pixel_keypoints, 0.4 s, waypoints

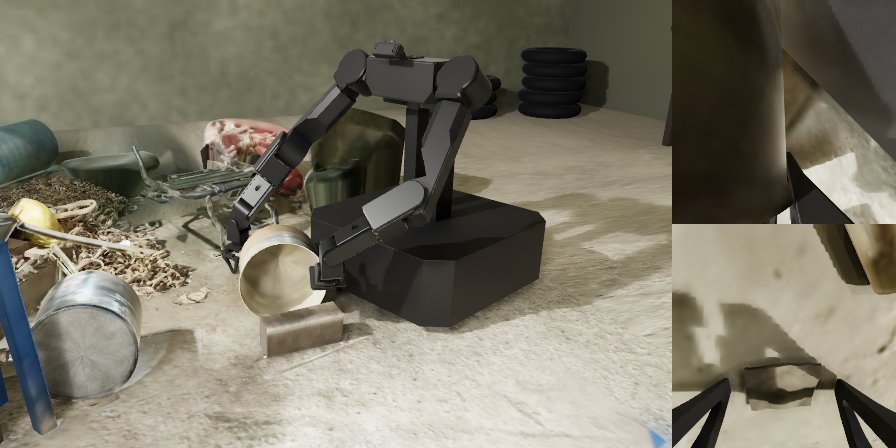R -344 153 2181, -1 94 34, -46 30 -84, 80. L -35 178 1815, -12 32 94, 99 -5 14, 6. Base. Camera 906, 0 -94 -34

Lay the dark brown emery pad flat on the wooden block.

R404517501414555503396572499 L493573500492588500486589500 B500500500
